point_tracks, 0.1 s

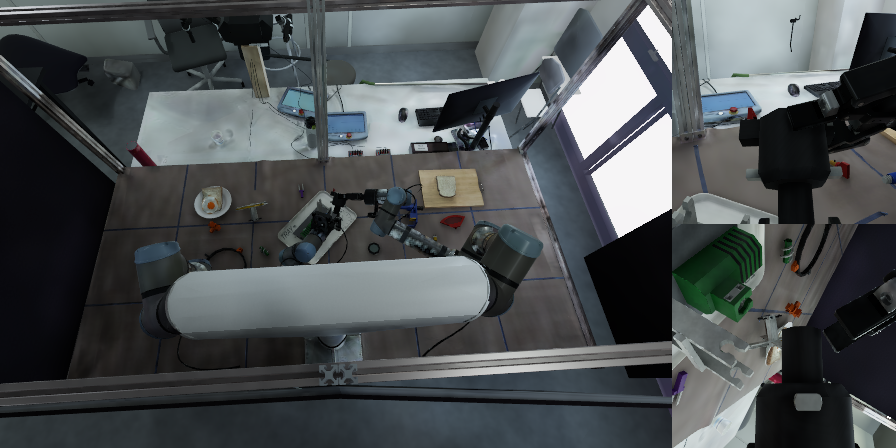R 27 -131 1601, -96 -4 27, -27 6 -96, 61. L -11 -44 1580, 38 -53 76, 92 30 -25, 41. Camera 1651, 0 -42 -91
0: (366.5, 196.9, 1.569)
1: (343.7, 196.6, 1.640)
2: (339.4, 196.2, 1.563)
10: (323.2, 228.5, 1.489)
11: (339.7, 216.5, 1.572)
12: (327.7, 212.7, 1.588)

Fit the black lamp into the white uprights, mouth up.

0: (366.6, 196.9, 1.570)
1: (342.7, 196.5, 1.621)
2: (340.5, 196.3, 1.582)
10: (322.7, 229.2, 1.486)
11: (339.0, 217.2, 1.570)
12: (327.2, 213.4, 1.585)
